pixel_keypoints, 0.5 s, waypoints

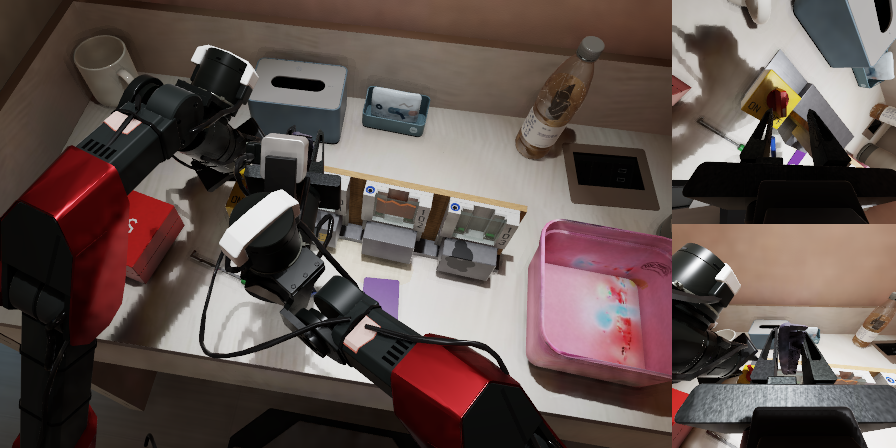R -35 -99 584, 14 -86 50, 99 12 -7, 24. L -122 -85 726, 21 10 97, 82 -56 -11, 41. Camera 692, 0 -51 -86

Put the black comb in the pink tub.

R611549422609441481626447483 L381382500435395500400432500
